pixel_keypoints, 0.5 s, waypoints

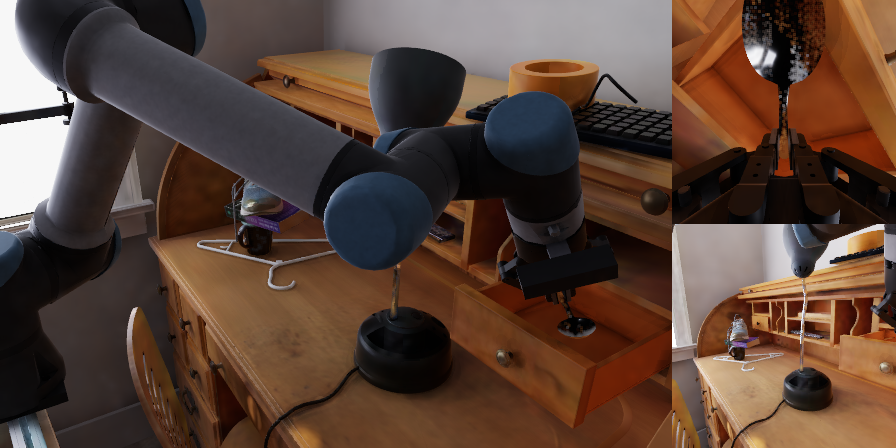R 281 83 703, 38 58 72, -93 28 26, 9. Camera 622, 0 -91 -41

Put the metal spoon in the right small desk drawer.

R720522540735595537720602533
